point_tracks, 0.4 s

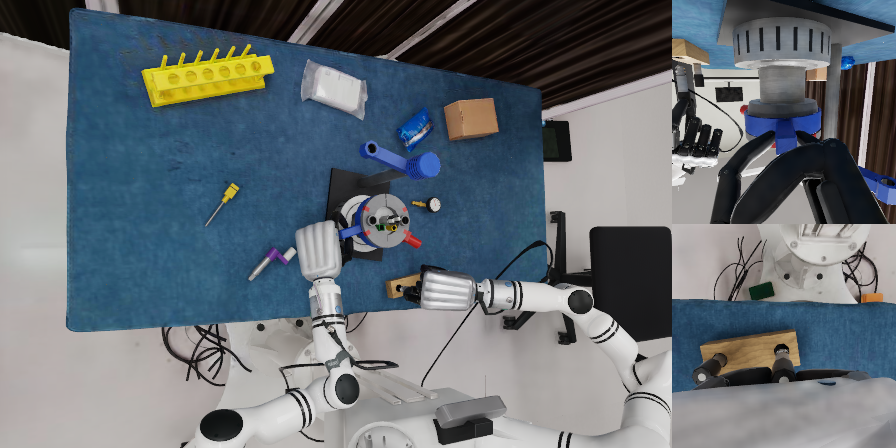R 174 143 1028, -41 21 89, -90 1 -43, 18, tips -9 99 115, -28 115 144, -26 72 85, -38 80 64, -56 81 57. L 24 18 946, 74 -29 60, -30 -95 -9, 17, tips 21 98 107, 47 120 135, 41 79 83, 54 82 67, 68 86 54. Camera 967, 42 -6 -91
0: (450.4, 284.3, 0.922)
1: (423.0, 288.8, 1.037)
2: (408.6, 290.0, 1.020)
3: (-0.009, 0.099, 0.115)
4: (-0.028, 0.115, 0.144)
5: (-0.026, 0.072, 0.085)
6: (-0.038, 0.080, 0.064)
7: (-0.056, 0.081, 0.057)
10: (300.8, 252.8, 0.874)
11: (345.1, 224.3, 0.945)
12: (350.7, 241.7, 0.948)
13: (0.021, 0.098, 0.107)
14: (0.047, 0.120, 0.135)
15: (0.041, 0.079, 0.083)
16: (0.054, 0.082, 0.067)
17: (0.068, 0.086, 0.054)

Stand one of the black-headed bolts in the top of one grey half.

0: (449.9, 285.5, 0.903)
1: (420.5, 288.6, 1.016)
2: (412.5, 289.2, 1.008)
10: (300.9, 252.8, 0.874)
11: (346.5, 228.3, 0.945)
12: (349.5, 237.8, 0.947)
14: (0.047, 0.119, 0.135)
